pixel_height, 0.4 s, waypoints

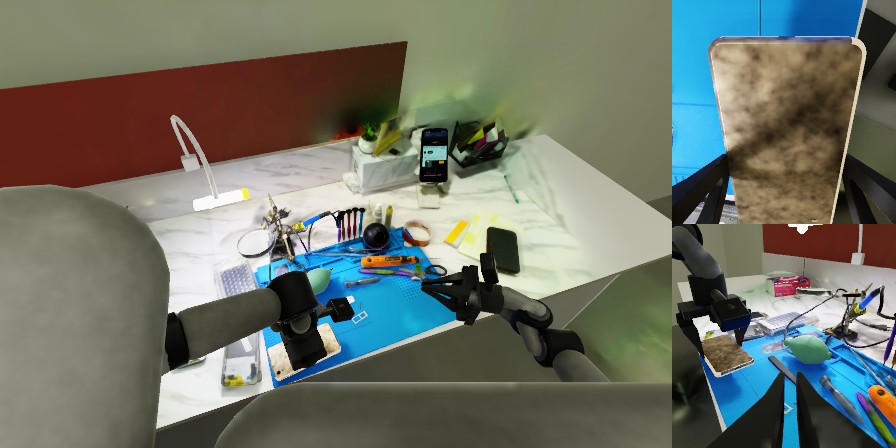R 182 561 369, -98 1 22, 22 0 98, 7. L -68 667 292, 4 100 2, 42 1 -91, 70. Base. Camera 721, 0 72 70, 100 0 0

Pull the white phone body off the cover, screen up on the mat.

R426288160499498500501 L308336083509504478496 B500500500
